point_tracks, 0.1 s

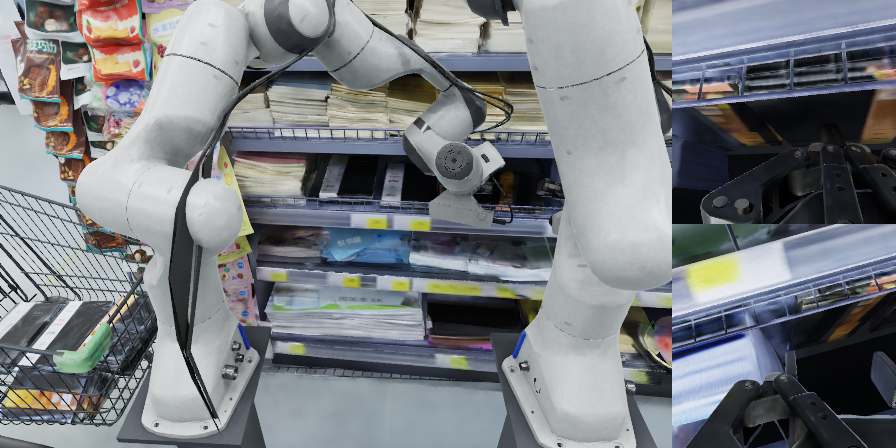R 503 -64 1079, 2 -1 100, -96 -29 2, 58. L 335 -90 1200, 34 8 94, -92 -21 35, 0. Camera 700, -5 -81 -59
0: (582.7, 192.9, 0.959)
1: (573.1, 200.8, 1.078)
2: (540.1, 191.0, 1.080)
10: (464.2, 180.8, 1.087)
11: (464.1, 187.9, 1.203)
12: (472.1, 189.3, 1.196)

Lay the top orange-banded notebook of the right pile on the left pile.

0: (574.2, 189.5, 0.977)
1: (567.2, 196.9, 1.096)
2: (534.2, 187.3, 1.099)
10: (457.9, 184.5, 1.092)
11: (458.0, 191.9, 1.208)
12: (466.0, 193.3, 1.201)
